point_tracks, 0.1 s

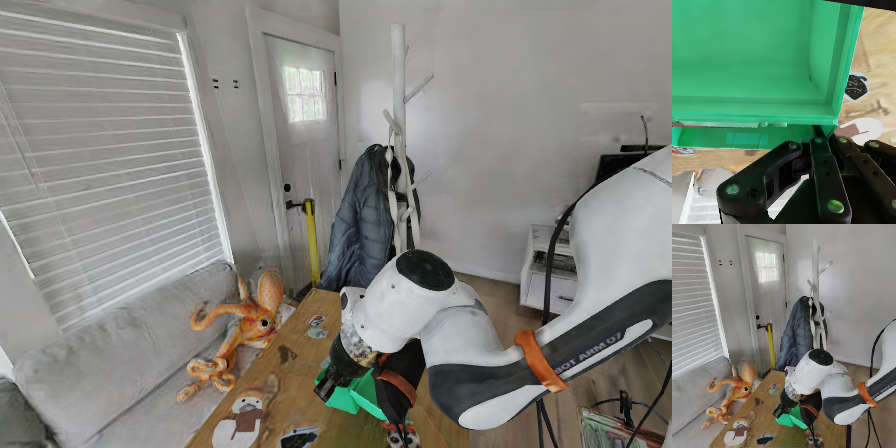R -18 308 542, -35 75 55, -54 32 -78, 4. Camera 578, -6 -93 -36
0: (350.7, 354.9, 0.475)
1: (329.8, 382.1, 0.551)
2: (322.8, 391.6, 0.532)

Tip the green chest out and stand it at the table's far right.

0: (353.0, 341.6, 0.474)
1: (332.9, 378.8, 0.538)
2: (329.4, 388.2, 0.520)
